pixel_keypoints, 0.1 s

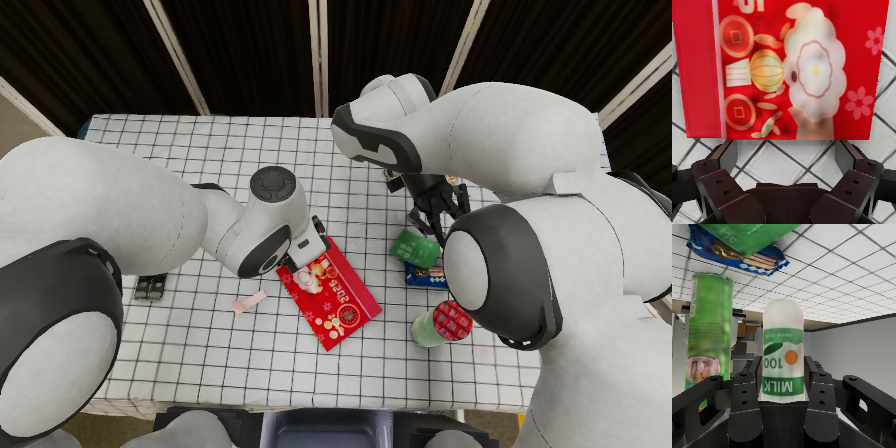R 232 24 740, 47 88 2, 86 -47 19, 36. L -89 62 869, 1 37 93, -81 54 -21, 85. Camera 838, 0 -37 -93

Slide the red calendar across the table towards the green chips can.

R589438500613522504622514496 L459532480444577482485535484
